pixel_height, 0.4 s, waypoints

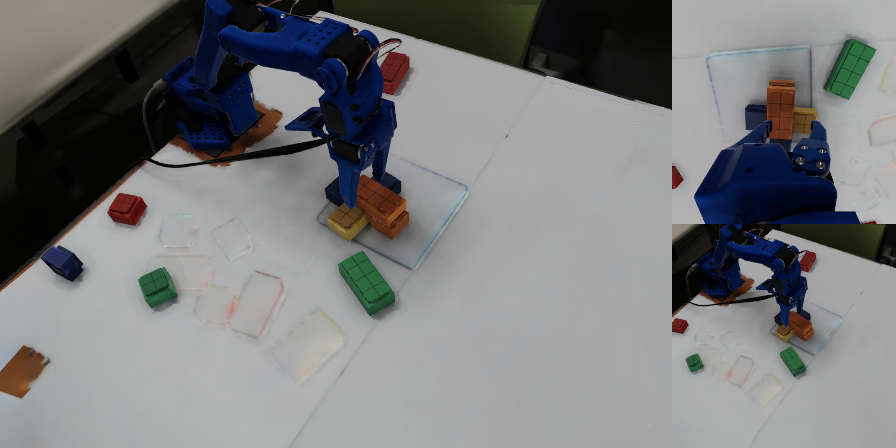R -14 469 404, 7 100 -4, -63 2 -77, 41. Camera 536, -9 80 59, 99 11 0

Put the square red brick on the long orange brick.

R223220072495479504508
